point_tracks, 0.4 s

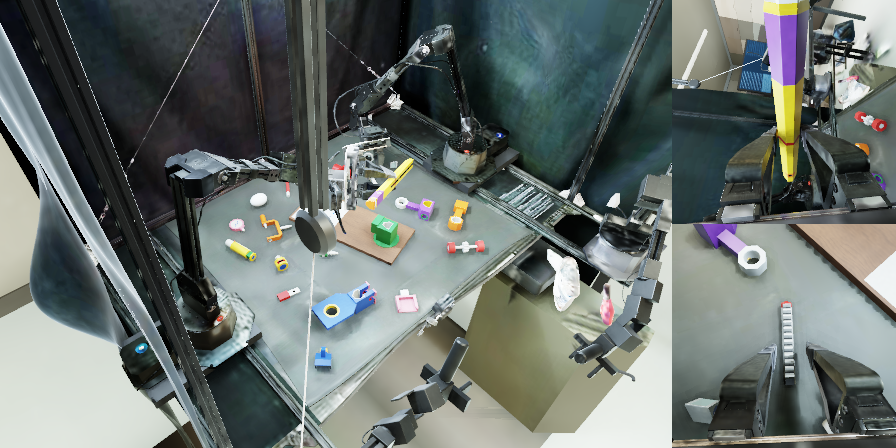R 118 -154 1551, 22 98 2, -95 22 -22, 30. L 129 -98 1131, 98 13 -17, -2 84 55, 21. Camera 1017, 0 -71 -71
0: (364.9, 138.3, 1.548)
1: (380.3, 173.9, 1.556)
2: (365.7, 176.9, 1.545)
10: (340.9, 176.1, 1.151)
11: (390.9, 189.7, 1.142)
12: (392.3, 173.9, 1.119)

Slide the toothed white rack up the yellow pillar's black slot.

0: (365.7, 142.2, 1.548)
1: (381.6, 177.5, 1.557)
2: (367.2, 180.7, 1.546)
10: (340.8, 176.1, 1.151)
11: (391.2, 185.6, 1.136)
12: (391.9, 178.0, 1.125)
